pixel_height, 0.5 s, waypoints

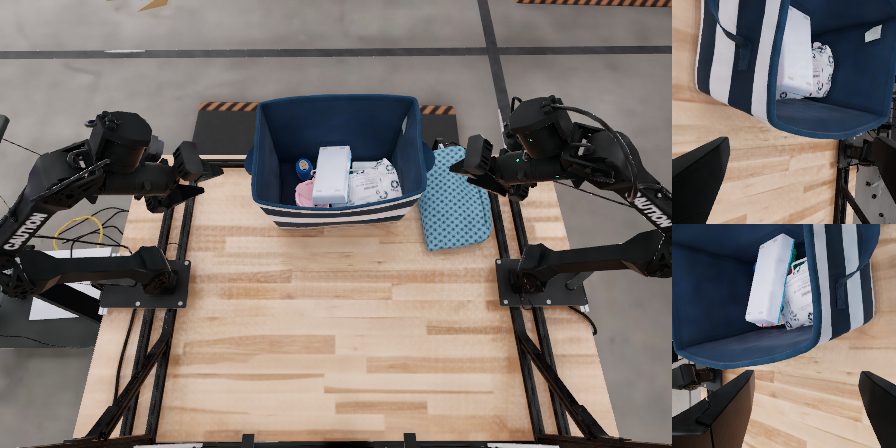R 248 679 423, -61 71 33, 75 66 -3, 55. L -254 675 408, 66 66 37, 68 -73 8, 74. Camera 1024, -1 91 42, 100 1 0

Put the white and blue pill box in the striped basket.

R480178351507498508501 L208182350500500499501
